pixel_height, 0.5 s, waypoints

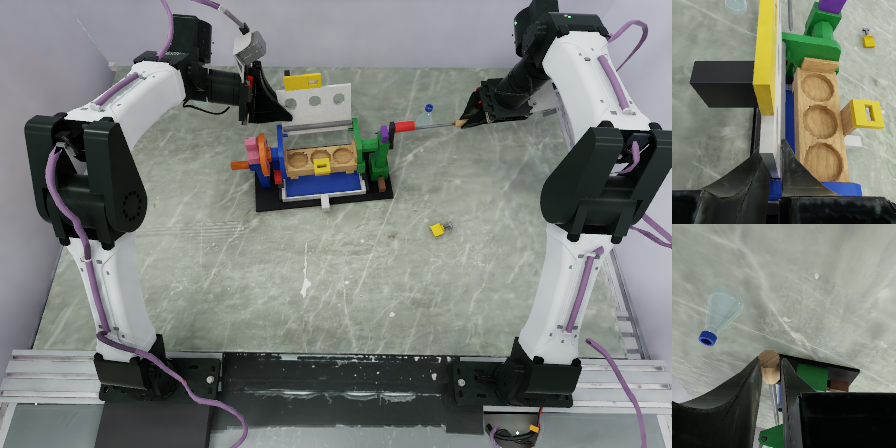R 274 616 495, -11 98 18, 13 19 -97, 14. L -94 573 478, 97 26 5, 12 -24 -96, 6. Camera 720, 0 92 39, 100 0 0

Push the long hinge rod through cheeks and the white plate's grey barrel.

R466111121508502500486 L288113148500500500494
